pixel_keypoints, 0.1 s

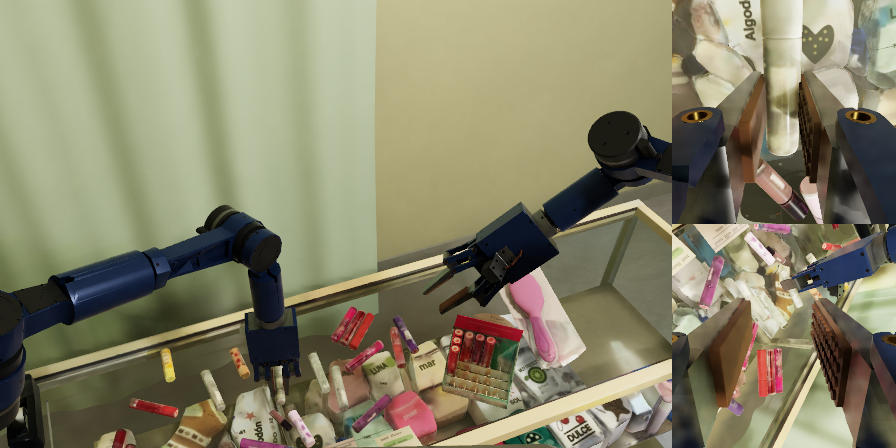R 157 109 935, -73 58 36, -66 -73 -15, 31. L -100 286 1085, 2 76 65, 99 -10 9, 15. Camera 936, -2 -76 -65

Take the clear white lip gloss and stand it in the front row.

R668540500614627500591588500 L438676497452739497436742497
